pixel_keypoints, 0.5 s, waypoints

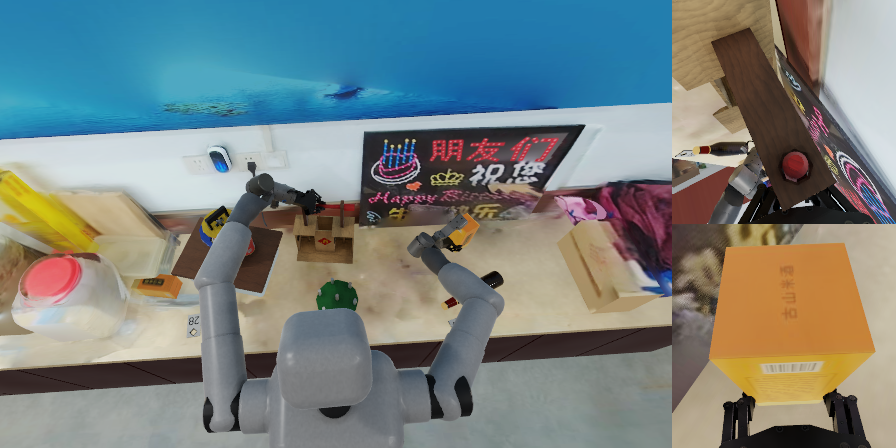R 469 65 1369, 69 -3 72, 53 70 -48, 62. L -48 -63 1210, 71 19 68, 6 -97 22, 14. Camera 1249, -2 -55 -83

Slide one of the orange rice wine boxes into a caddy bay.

R589530475595516476605525493 L460461500487470499486477501
